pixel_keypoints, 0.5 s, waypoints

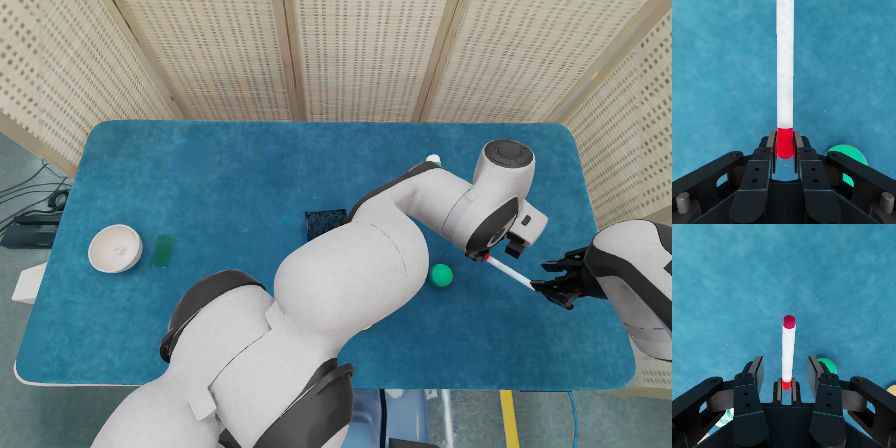R 419 104 724, -27 13 95, -64 71 -28, 40. L 330 62 814, 22 52 83, -65 71 -27, 14. Camera 884, 0 -36 -93

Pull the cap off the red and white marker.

R766580501715560502700596499 L658496484645541491650532487
